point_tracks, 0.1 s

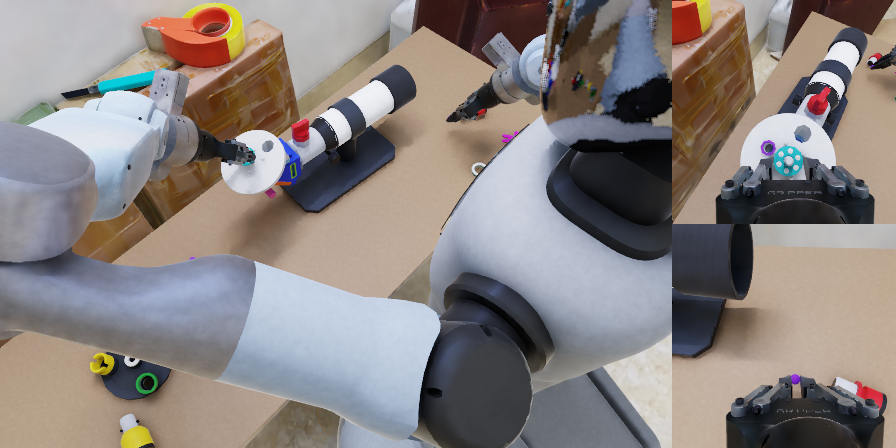R 257 -237 1199, -37 15 91, 67 -64 38, 11. L -162 -121 940, 33 -1 94, 92 22 -32, 34. Camera 1415, 0 -51 -86
0: (484.8, 98.3, 1.089)
1: (447.0, 121.9, 1.193)
2: (455.1, 114.2, 1.205)
10: (205.1, 146.6, 0.827)
11: (257.2, 157.7, 0.931)
12: (230.5, 152.3, 0.949)

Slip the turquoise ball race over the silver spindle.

0: (484.9, 98.4, 1.089)
1: (448.5, 120.6, 1.195)
2: (453.7, 115.6, 1.203)
10: (207.1, 147.6, 0.832)
11: (250.2, 157.1, 0.942)
12: (240.4, 155.1, 0.948)
